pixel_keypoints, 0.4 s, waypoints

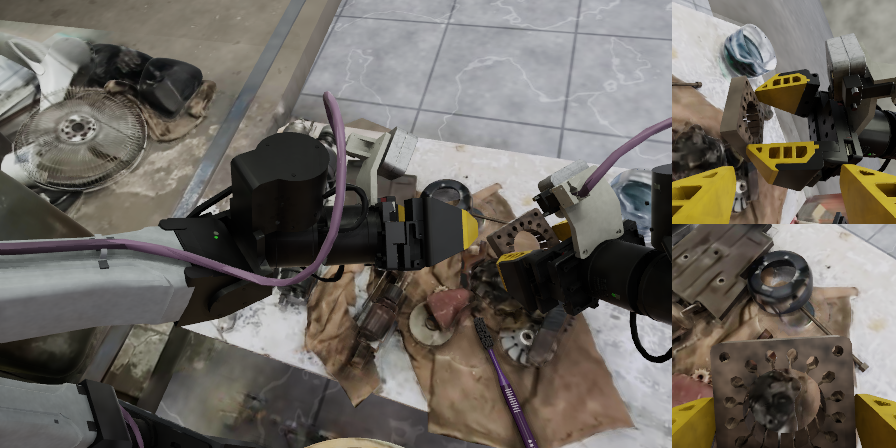R 225 27 478, -29 -17 94, 87 -45 19, 69. L 117 6 429, 98 -4 20, 20 -3 -98, 54. Camera 561, -16 -49 -86

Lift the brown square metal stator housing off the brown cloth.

R815589430681538439714500423 L499517500632508505600510495
